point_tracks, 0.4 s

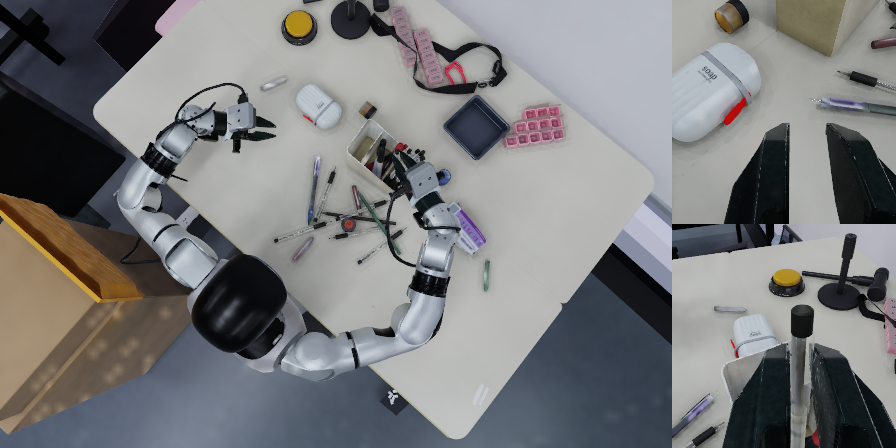R 119 -130 1104, -47 -81 35, 87 -49 4, 9. L -138 -198 1225, 86 5 50, 1 99 -12, 16. Camera 1328, -1 -11 -99
0: (431.2, 206.4, 1.062)
1: (391.5, 160.1, 1.103)
2: (404.4, 152.8, 1.104)
10: (216.3, 123.0, 1.165)
11: (270.9, 139.1, 1.222)
12: (270.9, 122.5, 1.227)

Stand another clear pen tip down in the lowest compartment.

0: (435.3, 213.5, 1.097)
1: (406.0, 160.8, 1.129)
2: (415.3, 157.7, 1.132)
10: (216.2, 123.0, 1.165)
11: (270.9, 138.9, 1.222)
12: (270.9, 122.4, 1.227)
